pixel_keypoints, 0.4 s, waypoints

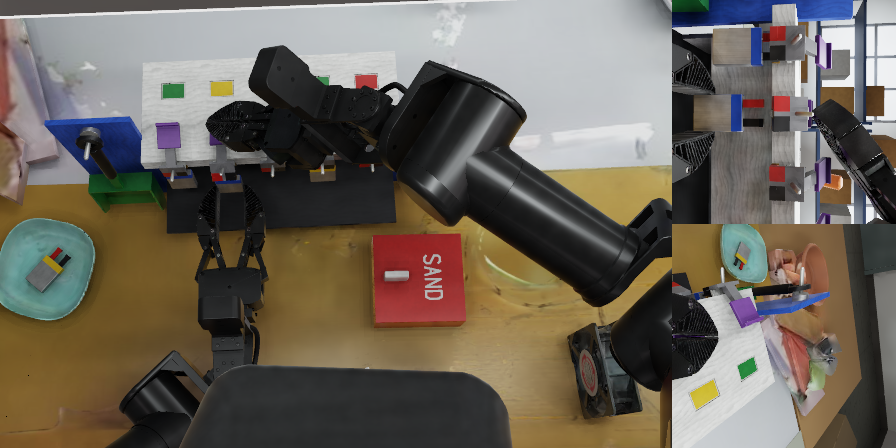R -142 -119 924, -79 -8 61, 29 -92 25, 0. L -141 -38 1024, -5 -96 29, 100 -4 1, 33. Camera 1104, 0 -27 -96

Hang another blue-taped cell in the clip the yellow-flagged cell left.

R459362507384373508389351508 L397587495404456495389457495
